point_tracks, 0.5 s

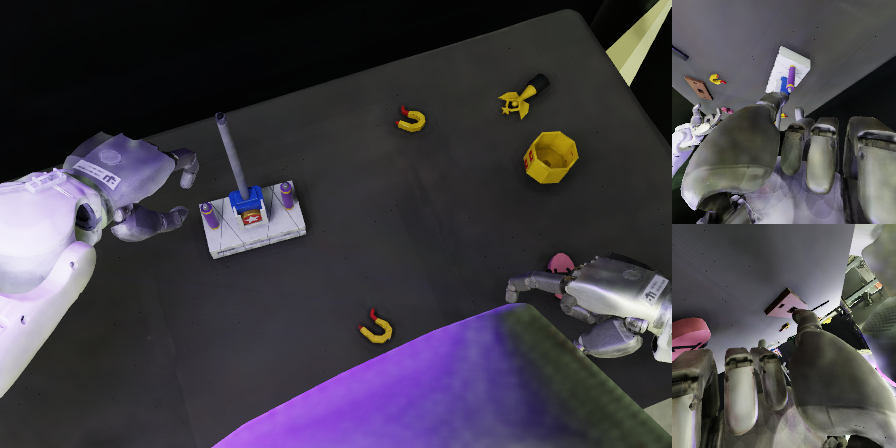R 246 128 758, -65 48 59, 30 88 -38, 64, tips -37 -58 204, -34 -133 202, -14 -76 99, 6 -79 90, 22 -88 79. L -182 -33 720, 18 21 96, 11 -98 19, 23, tips -43 80 195, -40 110 194, -18 73 100, 1 74 93, 22 80 85. Camera 789, 0 -38 -93
0: (621.6, 285.8, 0.687)
1: (518.5, 295.1, 0.774)
2: (547.1, 358.3, 0.742)
3: (-0.037, -0.058, 0.204)
4: (-0.034, -0.133, 0.202)
5: (-0.014, -0.076, 0.099)
6: (0.006, -0.079, 0.090)
7: (0.022, -0.088, 0.079)
10: (132.3, 166.6, 0.605)
11: (185.6, 179.3, 0.724)
12: (180.0, 214.2, 0.716)
13: (-0.043, 0.080, 0.195)
14: (-0.040, 0.110, 0.194)
15: (-0.018, 0.073, 0.100)
16: (0.001, 0.074, 0.093)
17: (0.022, 0.080, 0.085)

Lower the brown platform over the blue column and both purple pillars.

0: (635.8, 308.5, 0.676)
1: (527.9, 310.8, 0.761)
2: (555.6, 378.4, 0.730)
10: (132.4, 166.6, 0.605)
11: (185.8, 178.3, 0.725)
12: (179.8, 215.1, 0.716)
